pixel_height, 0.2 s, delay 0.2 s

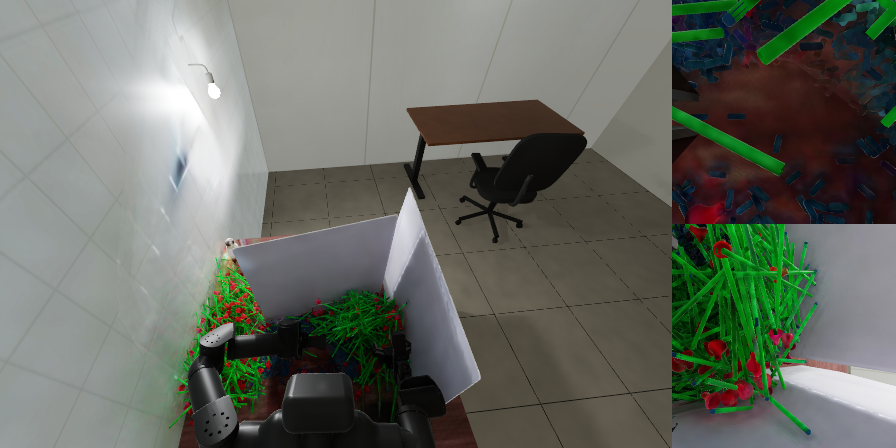R 182 1116 414, -9 59 80, 99 0 11, 107. L -192 1318 433, 0 100 0, -4 0 -100, 19. Camera 1338, -2 73 69, 100 2 0

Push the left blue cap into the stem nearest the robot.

L299355011500500500498
